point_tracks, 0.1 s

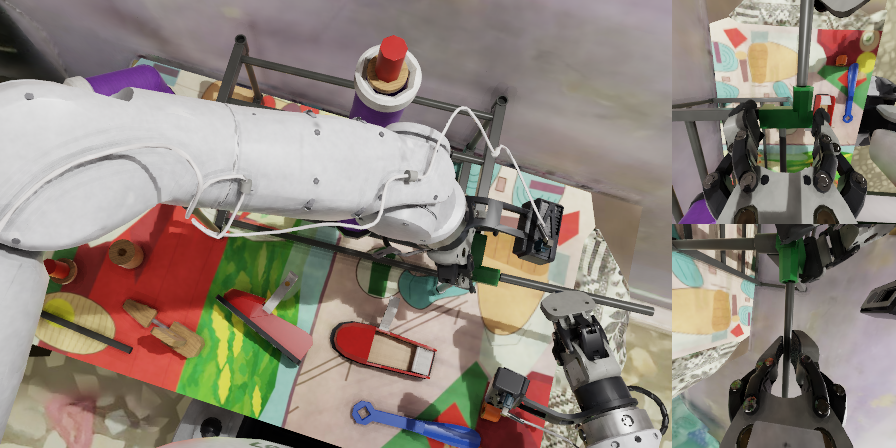R 283 96 702, -20 -82 53, -9 -53 -85, 10. L 182 45 735, 48 35 81, -25 93 -26, 70. Camera 960, 0 -22 -98
0: (600.7, 391.4, 0.638)
1: (555.1, 303.6, 0.715)
2: (560.9, 294.0, 0.690)
10: (443.6, 226.7, 0.638)
11: (466.1, 290.0, 0.723)
12: (478.6, 226.3, 0.746)

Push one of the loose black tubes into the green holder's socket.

0: (594.4, 390.8, 0.639)
1: (550.2, 301.6, 0.712)
2: (554.0, 295.2, 0.695)
10: (443.5, 226.4, 0.638)
11: (468.9, 274.8, 0.729)
12: (475.6, 240.1, 0.741)
